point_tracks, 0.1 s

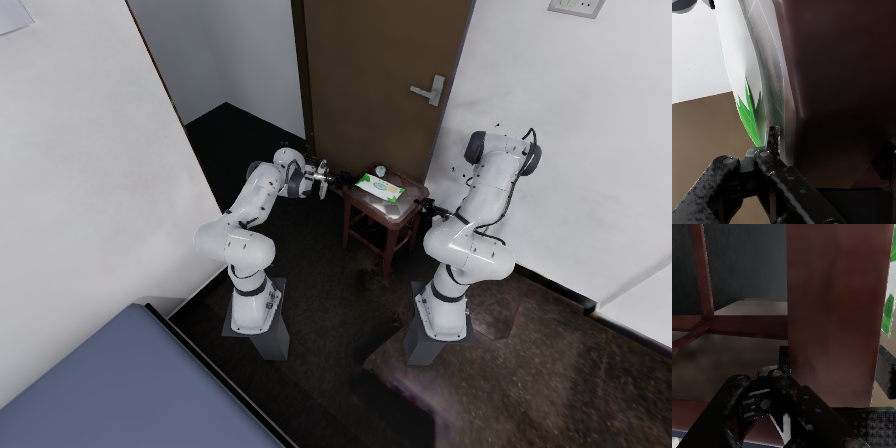R 394 -88 1555, -70 -36 62, -19 -74 -65, 61. L 102 -212 1662, 98 20 9, -17 47 87, 64. Camera 1144, -2 -62 -78
0: (438.1, 214.4, 1.481)
1: (416.4, 212.4, 1.581)
2: (415.9, 199.7, 1.529)
10: (333.1, 178.8, 1.652)
11: (353.6, 188.1, 1.698)
12: (357.2, 178.9, 1.626)

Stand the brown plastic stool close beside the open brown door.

0: (437.7, 215.0, 1.483)
1: (415.8, 210.3, 1.571)
2: (415.4, 203.8, 1.544)
10: (332.9, 179.3, 1.653)
11: (354.2, 186.6, 1.683)
12: (356.1, 181.8, 1.645)
